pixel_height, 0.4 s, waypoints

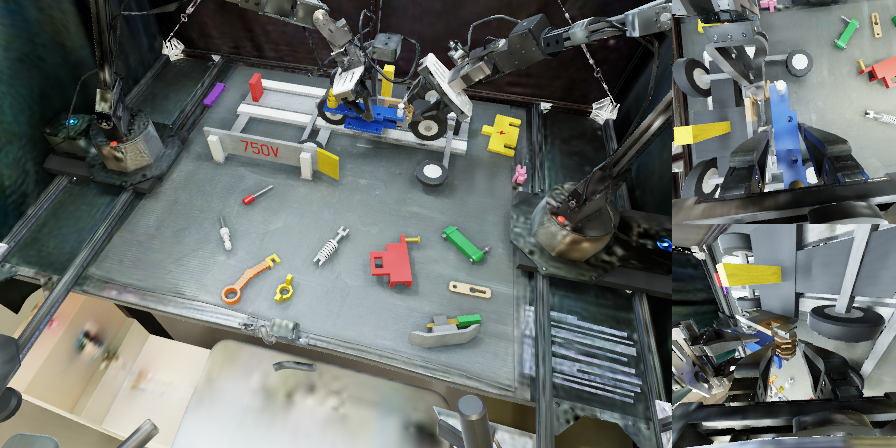R 152 593 737, -67 71 20, 69 70 -20, 33. L 71 578 721, 50 86 -14, -28 1 -96, 37. Camera 708, -1 81 59, 100 1 0

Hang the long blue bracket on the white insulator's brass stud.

R409110115500500500487 L371108133499500496488
